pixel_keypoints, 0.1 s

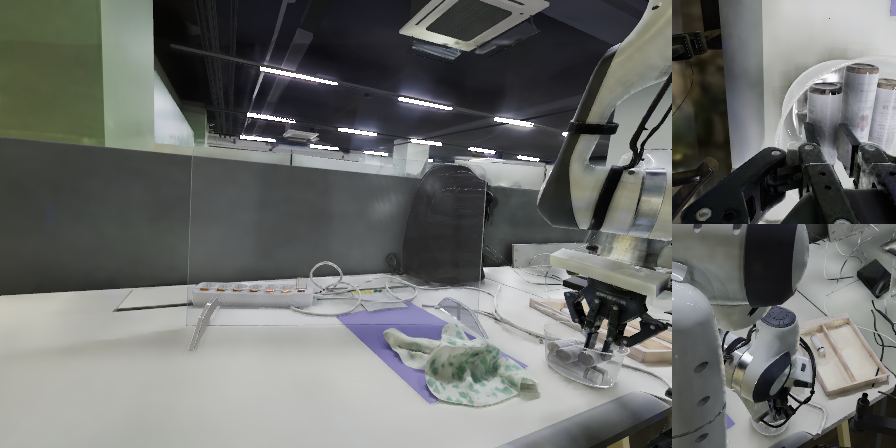R 477 227 501, -8 98 19, -36 -20 91, 21. Camera 308, 6 -99 -11

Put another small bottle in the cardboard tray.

R788528488776629507762621468
